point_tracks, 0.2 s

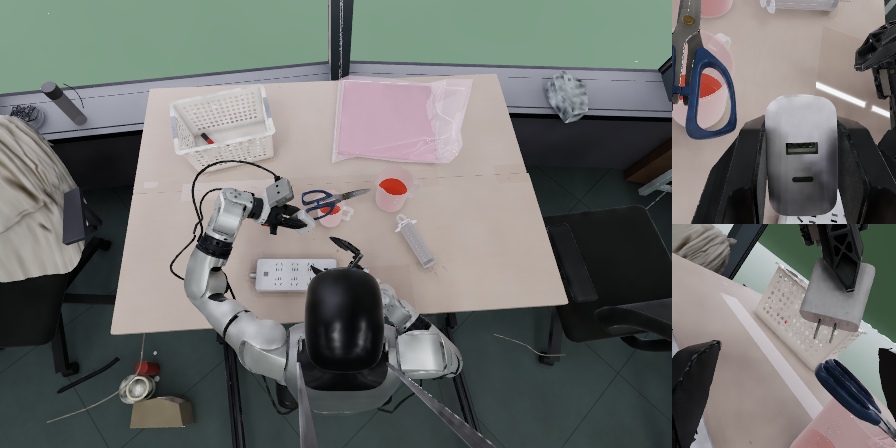R -29 72 883, -81 -58 8, 55 -80 -24, 83. L -81 -11 869, 81 19 56, 25 75 -61, 28. Camera 981, 1 -39 -92
0: (365.2, 284.0, 0.874)
1: (312.4, 270.8, 0.896)
2: (335.9, 236.9, 0.871)
10: (253.9, 208.4, 0.802)
11: (303.6, 227.1, 0.855)
12: (299.6, 211.7, 0.884)

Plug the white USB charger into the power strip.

0: (360.3, 292.9, 0.880)
1: (307.2, 285.8, 0.905)
2: (326.6, 249.1, 0.887)
10: (250.7, 213.2, 0.799)
11: (296.8, 233.0, 0.865)
12: (294.5, 220.5, 0.885)
